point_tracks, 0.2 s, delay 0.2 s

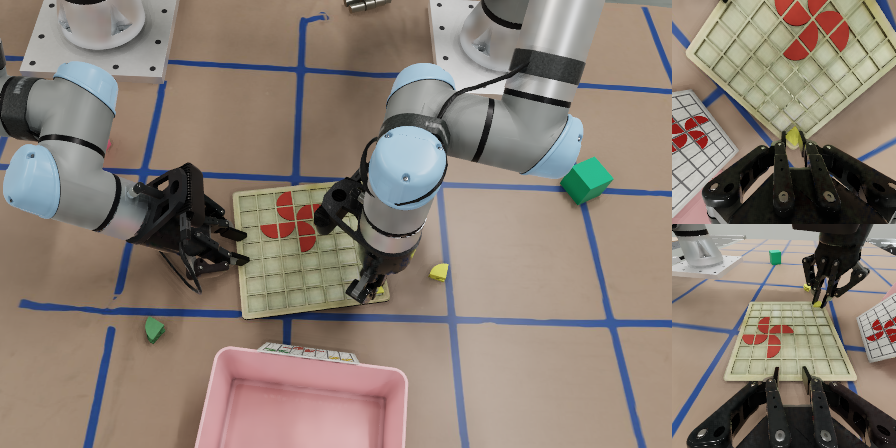R -146 36 890, 65 28 70, 15 86 -48, 40. L 55 90 871, -7 49 87, 58 -69 44, 23. Camera 817, 7 -50 -87
0: (172.0, 225.7, 0.805)
1: (238.0, 230.7, 0.904)
2: (240.9, 265.7, 0.875)
10: (384.9, 247.9, 0.767)
11: (381.4, 274.6, 0.880)
12: (365.2, 296.0, 0.861)

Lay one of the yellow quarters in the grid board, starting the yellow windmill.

0: (171.8, 225.6, 0.805)
1: (237.8, 230.8, 0.904)
2: (240.7, 265.4, 0.875)
10: (384.7, 248.5, 0.768)
11: (383.4, 271.9, 0.885)
12: (362.7, 299.9, 0.860)
